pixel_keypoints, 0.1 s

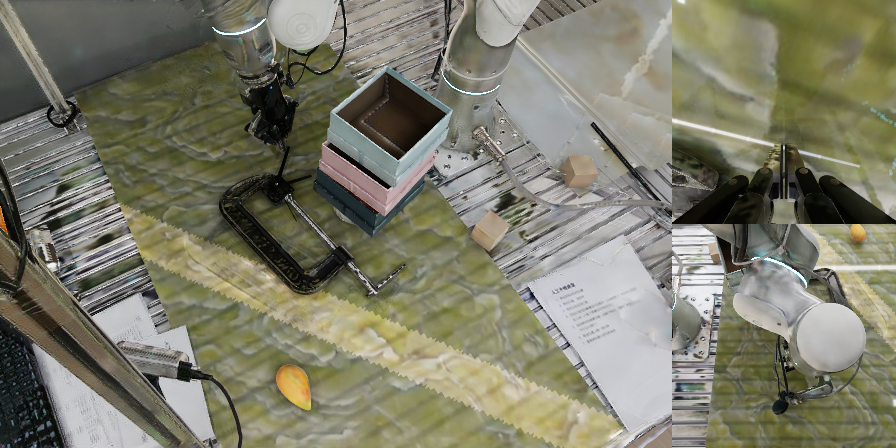R -116 -166 1225, 16 60 78, 67 -65 36, 0. Camera 1007, 1 -50 -87

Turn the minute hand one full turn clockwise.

R435319508454392495459387493
